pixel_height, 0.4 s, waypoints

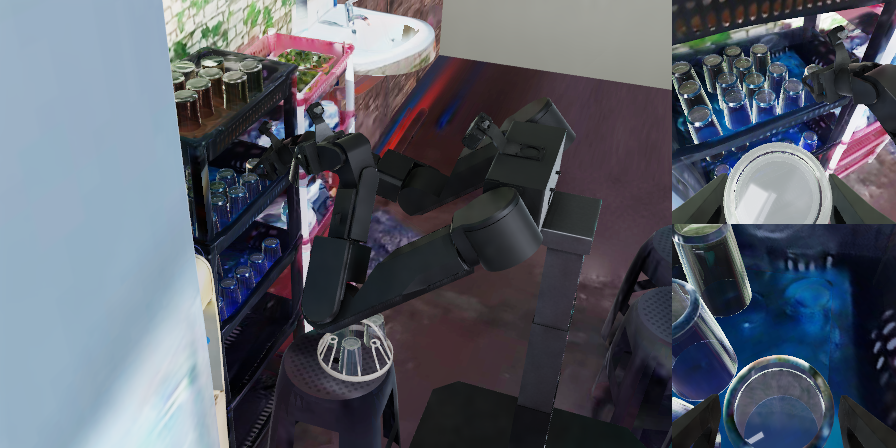R -210 1078 1842, -82 52 23, 28 1 96, 62. L -63 849 1512, -55 44 71, 78 -4 62, 51. Camera 1137, 0 56 83, 100 0 0

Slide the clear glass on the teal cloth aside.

R257168059500500500501 L260087427502477509459
